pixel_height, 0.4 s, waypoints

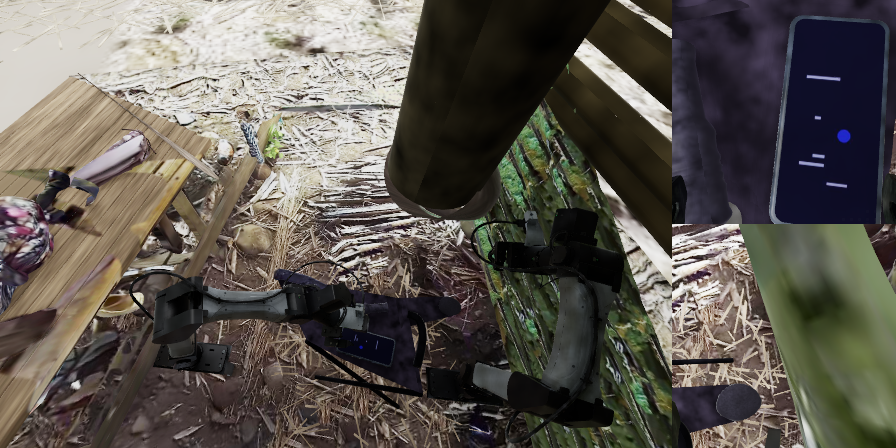R 450 676 323, 2 88 47, 100 2 -7, 98. L 63 897 207, 63 78 -8, -17 4 -99, 97. Camera 1378, 2 85 52, 100 -2 0

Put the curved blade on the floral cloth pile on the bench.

R512257703500500500501 L344304510502481480501
